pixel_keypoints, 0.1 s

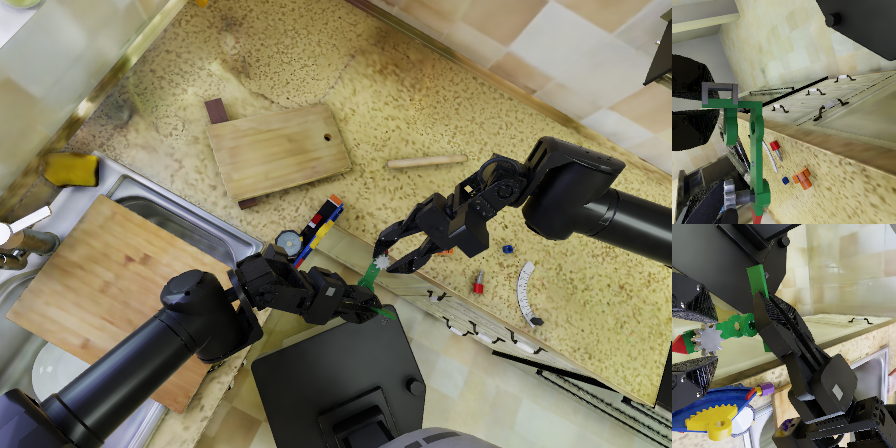R 91 71 651, -62 55 56, -72 -69 -12, 33. L 76 163 657, 77 30 57, 46 -88 -15, 6. Camera 799, 14 -19 -97

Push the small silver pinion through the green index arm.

R595504507551560503544550509 L491609500542619501537632499
